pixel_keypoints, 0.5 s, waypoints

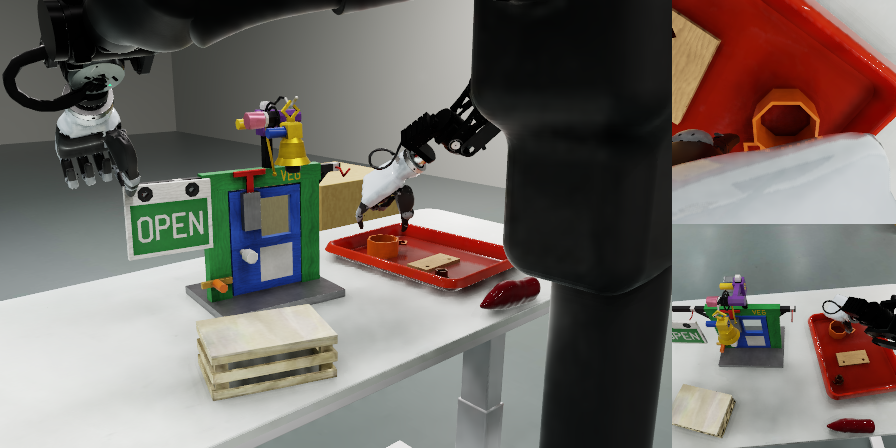R 99 7 1274, 4 91 40, -97 -6 22, 78, tips -28 89 192, -31 187 210, -42 112 160, -63 117 152, -84 123 145. L -282 -43 847, 40 78 48, -57 -20 80, 8, tips 23 126 188, 24 172 197, 32 129 148, 54 134 141, 75 138 136. Camera 391, 0 -97 -25

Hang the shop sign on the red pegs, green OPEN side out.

R547423500573507499523503500t500501500 L242344507292453504297455512t500500500
